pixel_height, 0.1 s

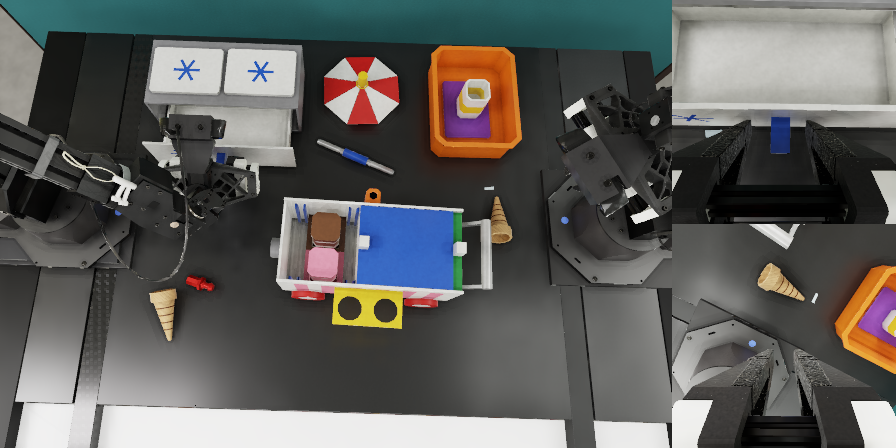R 315 559 211, -17 98 0, -47 -9 88, 17. L -188 738 306, 1 71 70, 100 1 -3, 41. Camera 791, 1 97 26, 100 -1 0

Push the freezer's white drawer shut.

R577177232500500500501 L222144056500501499500
